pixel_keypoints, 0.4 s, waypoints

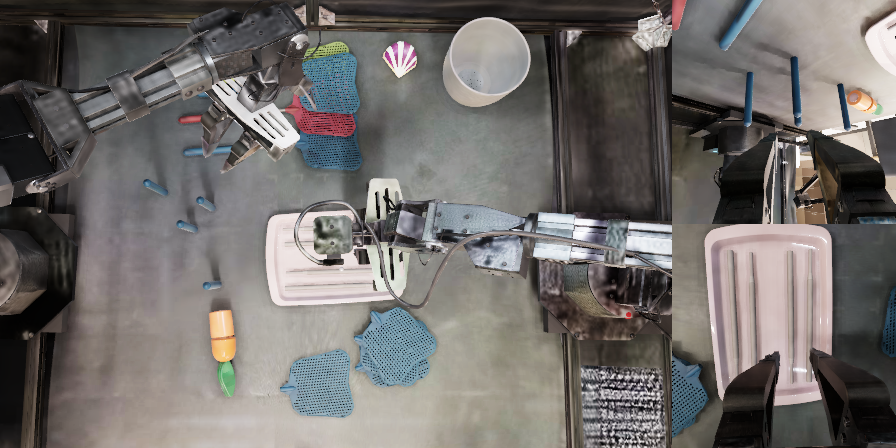R 34 22 783, -37 9 92, -5 -100 8, 25. L -165 -92 721, -47 56 68, 75 67 -3, 25. Camera 854, 4 -10 -99

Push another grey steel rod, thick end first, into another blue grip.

R560512500523546500522498500 L418313512400426503372393503
